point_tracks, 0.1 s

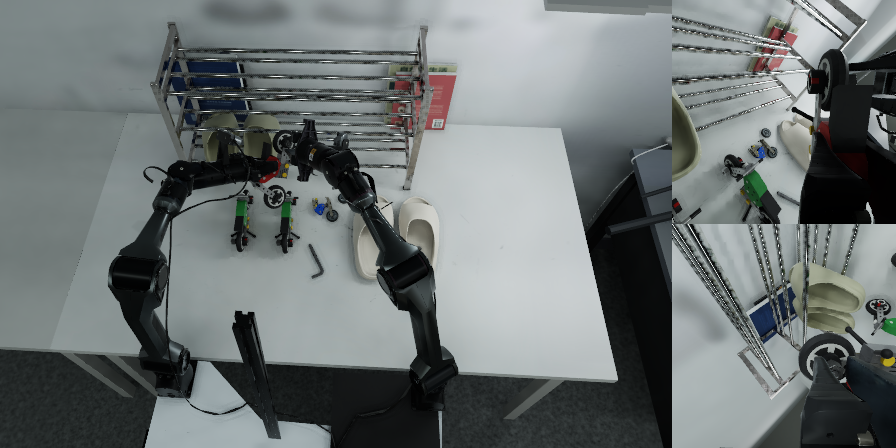R -105 -187 1307, -54 -29 79, -12 95 27, 23. L -157 -143 1323, 84 -20 51, 54 30 -78, 23. Camera 1351, -1 -51 -86
0: (317.5, 154.9, 1.212)
1: (292.6, 136.0, 1.301)
2: (290.8, 154.1, 1.313)
10: (223.4, 171.7, 1.262)
11: (274.6, 166.2, 1.306)
12: (266.6, 162.4, 1.339)

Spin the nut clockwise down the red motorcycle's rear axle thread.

0: (317.4, 156.1, 1.206)
1: (292.7, 134.9, 1.293)
2: (289.1, 157.1, 1.306)
10: (223.2, 171.9, 1.263)
11: (272.4, 165.7, 1.316)
12: (268.7, 163.9, 1.332)
